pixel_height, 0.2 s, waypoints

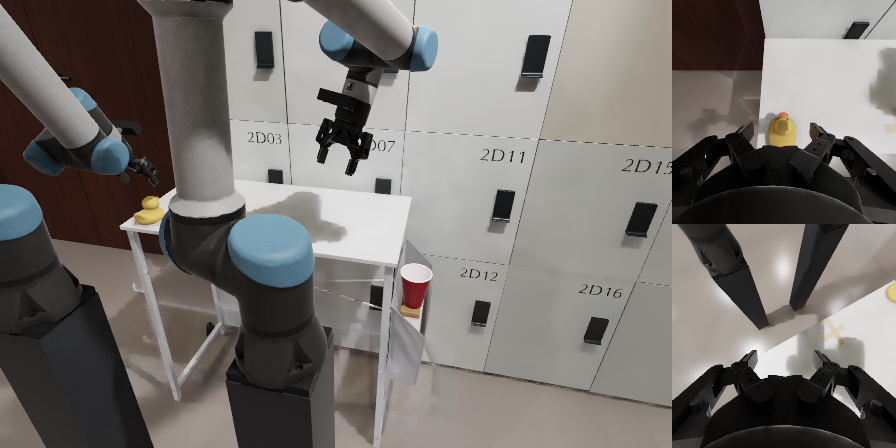R -5 350 911, -32 92 -25, -72 -6 69, 85. L -551 451 1067, 13 87 48, 97 0 -25, 85. Camera 576, 0 48 87, 100 1 0

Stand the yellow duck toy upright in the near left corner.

R335166226500500500501 L141181126500500500500
